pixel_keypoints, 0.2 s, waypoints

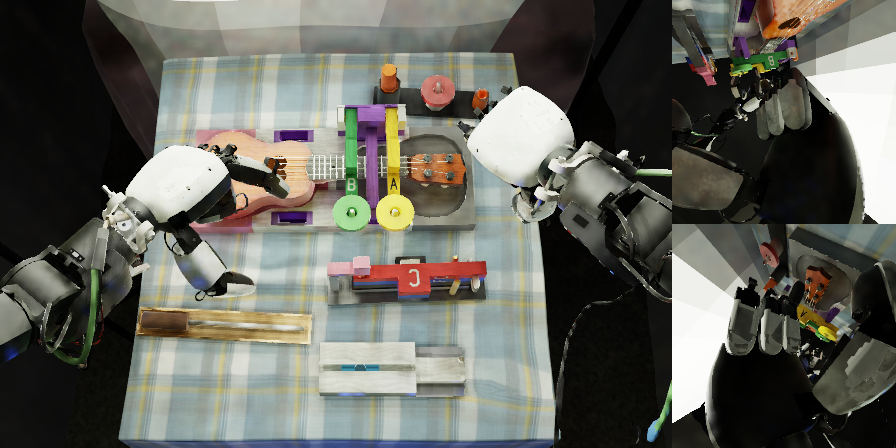R 196 -59 852, -29 37 89, 53 83 -17, 58, tips 40 115 72, 44 35 86, 26 79 3, 39 82 -12, 57 74 -22. L -86 13 799, 82 40 40, 31 -91 27, 94, tips 16 -132 82, 18 -15 91, 19 -76 14, 35 -76 4, 52 -75 -7. Camera 869, -3 -34 -94

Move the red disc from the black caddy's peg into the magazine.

R690286525629333526660408520
